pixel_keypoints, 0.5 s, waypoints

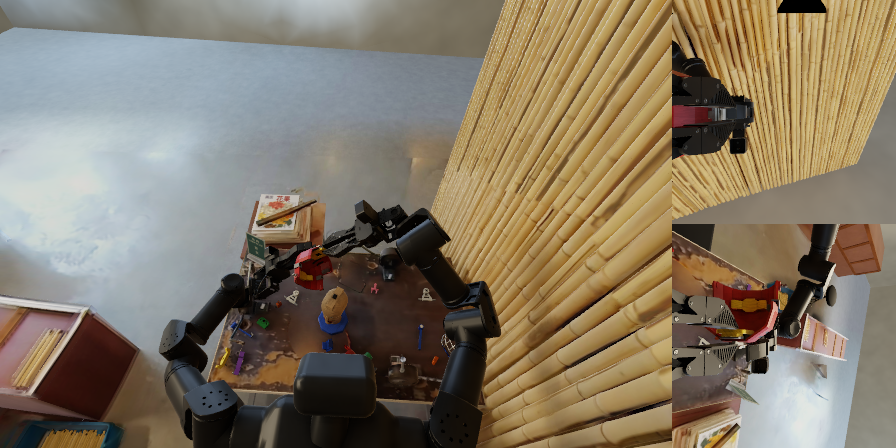R -26 77 1000, -81 38 44, -6 -81 59, 20. L -81 78 1041, 80 -49 -35, -58 -45 -68, 17. Camera 1261, 2 -66 -75

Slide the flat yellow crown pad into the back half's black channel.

R537507479504537480503521480 L448560501473535507477537496
